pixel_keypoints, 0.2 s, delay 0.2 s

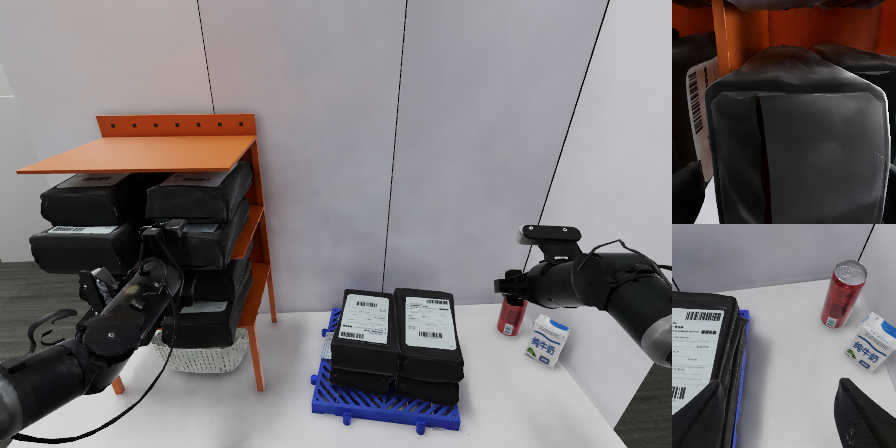R 322 111 583, 9 24 97, 99 3 -10, 55. L -254 44 567, 0 -44 90, 0 -90 -44, 89. Camera 683, -1 -89 -45

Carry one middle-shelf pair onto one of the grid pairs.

R755584449690586463736592456 L314607514343498515355579509
